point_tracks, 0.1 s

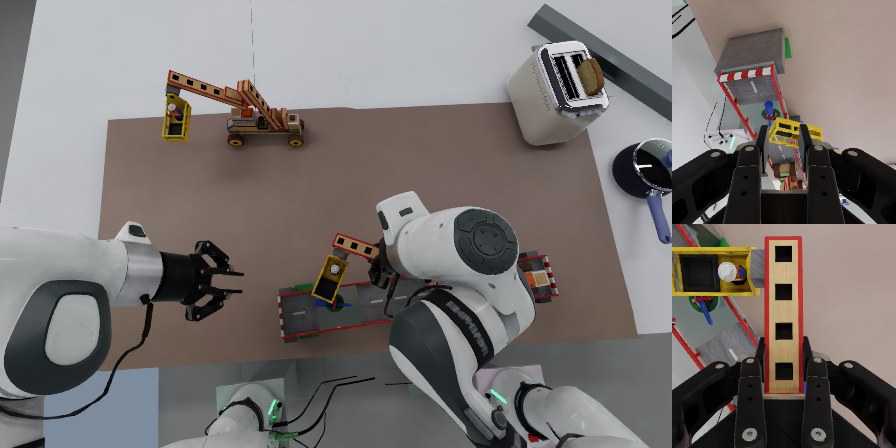R 85 64 649, -20 14 97, 38 -90 21, 32. L -193 113 594, 50 22 84, 4 -97 23, 29. Camera 934, 1 -23 -97
0: (399.7, 251.3, 0.533)
1: (372.3, 266.0, 0.644)
2: (381.1, 243.2, 0.655)
10: (177.3, 277.9, 0.493)
11: (236.9, 269.9, 0.599)
12: (233.9, 295.9, 0.588)

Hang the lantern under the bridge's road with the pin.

0: (395.4, 257.9, 0.539)
1: (372.7, 265.9, 0.653)
2: (375.2, 256.9, 0.657)
10: (177.5, 277.9, 0.493)
11: (237.1, 269.9, 0.600)
12: (234.0, 296.0, 0.588)
